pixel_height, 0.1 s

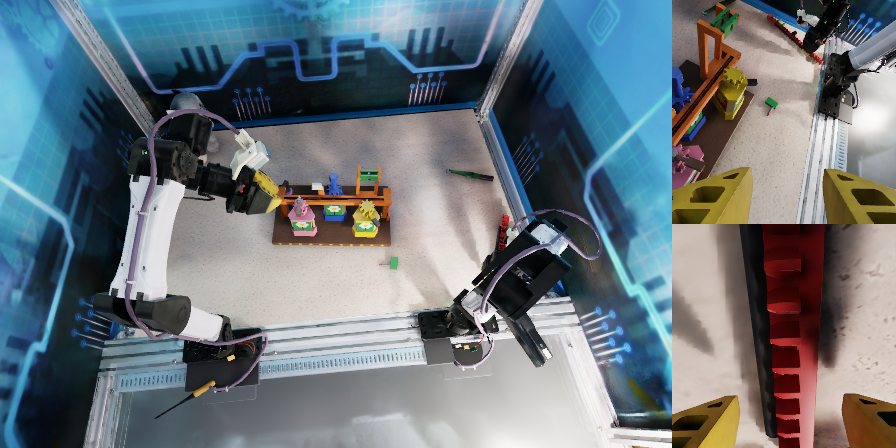R 423 959 333, -9 100 0, 94 8 -33, 49. L -137 610 386, 83 55 5, 29 -36 -89, 33. Camera 982, -2 89 47, 100 2 0

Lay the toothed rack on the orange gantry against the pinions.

R499272023514499494501 L273198370497500500501
